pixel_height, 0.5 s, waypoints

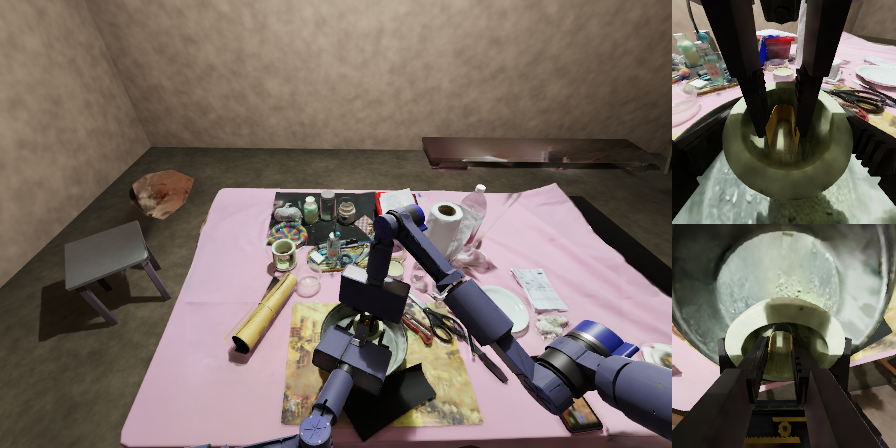R 78 658 371, -7 98 -17, 91 -1 -42, 17. L 78 666 364, 39 38 84, 91 0 -42, 71. Base. Camera 766, 0 66 75, 100 0 0

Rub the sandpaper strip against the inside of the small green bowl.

R367324110500500499495 L368327104501501500459
